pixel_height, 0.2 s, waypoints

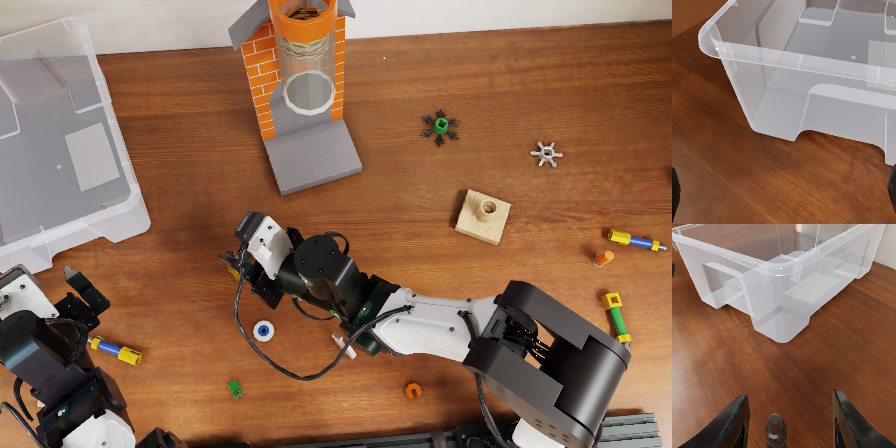R -141 751 261, -85 28 45, 47 1 88, 40. L -412 760 190, -58 46 67, 76 1 65, 99. Camera 893, 0 93 37, 100 0 0

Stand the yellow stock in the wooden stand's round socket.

R228247143503497502499 L028289153504500503500
